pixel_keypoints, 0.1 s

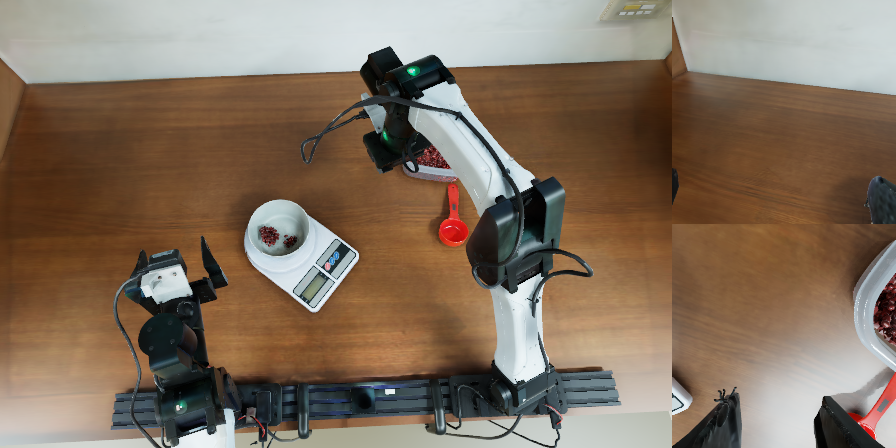R 101 -115 831, -2 31 95, 90 -40 15, 30. L -264 44 720, -29 -83 48, 96 -27 11, 95. Camera 864, 0 -39 -92

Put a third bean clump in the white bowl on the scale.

R587348506560405505587391505 L349643500374526500304555500
